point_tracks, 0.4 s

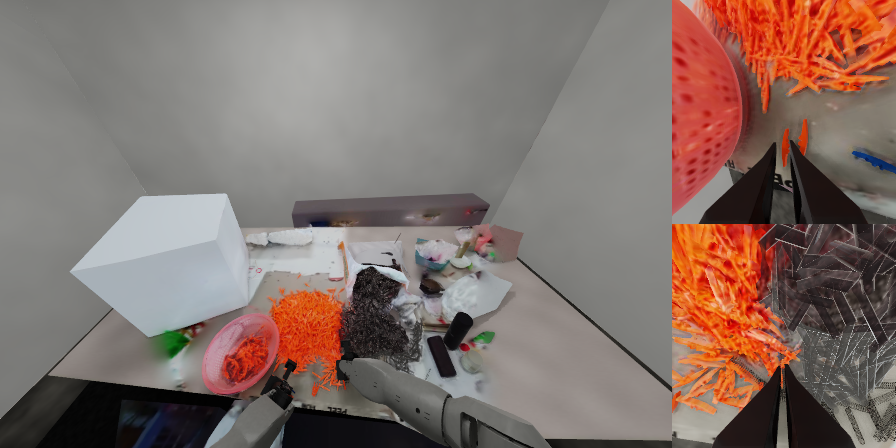R 52 644 828, -1 67 75, 99 -9 9, 5. L -256 675 789, -36 43 83, 82 58 5, 16. Base. Camera 1015, -2 -83 -56
0: (349.5, 367.6, 0.738)
1: (345.1, 370.7, 0.827)
2: (350.7, 369.8, 0.829)
10: (277.9, 393.7, 0.690)
11: (278.5, 387.0, 0.790)
12: (271.4, 382.5, 0.789)
base: (0.000, 0.000, 0.000)

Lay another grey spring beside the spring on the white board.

0: (347.6, 364.8, 0.726)
1: (343.7, 368.0, 0.815)
2: (348.3, 367.3, 0.817)
10: (278.0, 391.6, 0.679)
11: (278.3, 384.7, 0.780)
12: (271.0, 380.2, 0.777)
